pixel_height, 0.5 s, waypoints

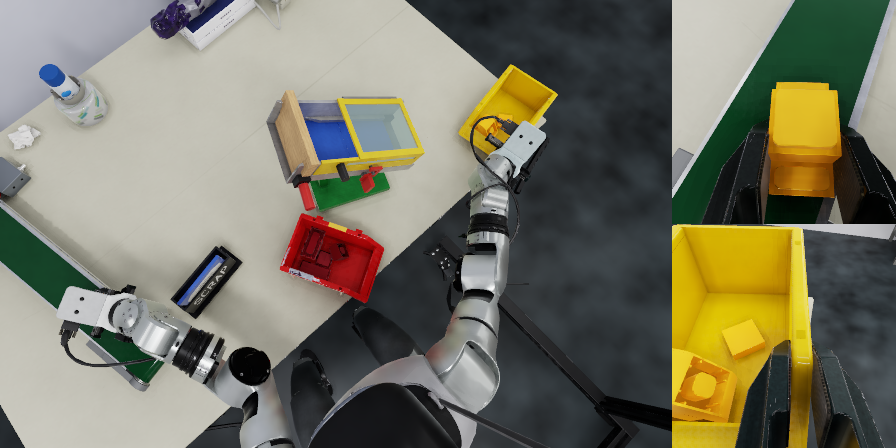R 374 761 387, 59 33 73, 78 0 -63, 10. L -428 743 57, -81 55 20, 24 1 97, 29. Camera 823, 0 96 26, 100 0 0

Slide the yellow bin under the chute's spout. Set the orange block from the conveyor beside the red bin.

R520139070500490500490 L083304114500501500471
